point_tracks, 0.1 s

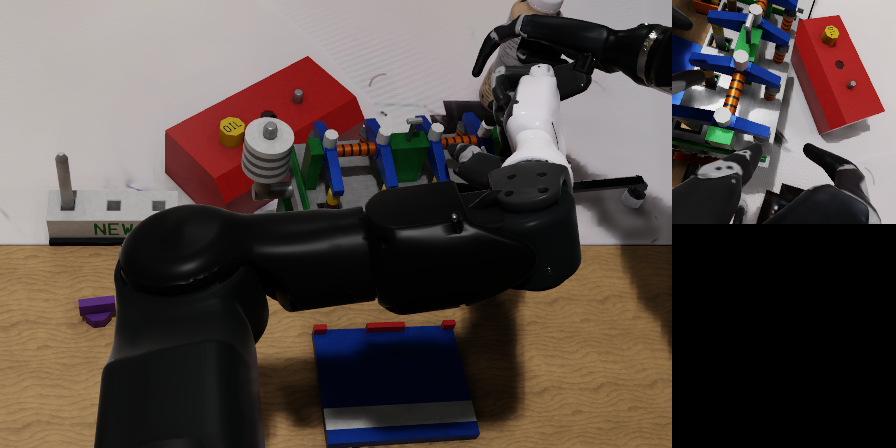R 149 -136 849, -72 48 49, -36 -87 32, 31, tips -1 90 172, -1 140 179, -14 100 120, -32 100 119, -50 103 119. L 125 -81 771, -51 -11 85, 73 -58 36, 40, tips -1 94 166, -5 148 175, 7 102 116, 26 106 115, 44 111 111. Camera 759, 16 -60 -78
0: (590.1, 14.9, 0.790)
1: (496.3, 108.7, 0.841)
2: (474.8, 66.6, 0.858)
3: (-0.001, 0.090, 0.172)
4: (-0.001, 0.140, 0.179)
5: (-0.014, 0.100, 0.120)
6: (-0.032, 0.100, 0.119)
7: (-0.050, 0.103, 0.119)
10: (573.4, 137.4, 0.669)
11: (495.7, 116.7, 0.782)
12: (451.8, 152.3, 0.760)
13: (-0.001, 0.094, 0.166)
14: (-0.005, 0.148, 0.175)
15: (0.007, 0.102, 0.116)
16: (0.026, 0.106, 0.115)
17: (0.044, 0.111, 0.111)

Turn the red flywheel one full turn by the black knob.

0: (608.3, 25.7, 0.794)
1: (515.0, 117.1, 0.852)
2: (494.9, 75.5, 0.868)
10: (541.2, 106.3, 0.665)
11: (469.7, 94.8, 0.781)
12: (423.7, 138.4, 0.757)
13: (-0.001, 0.095, 0.166)
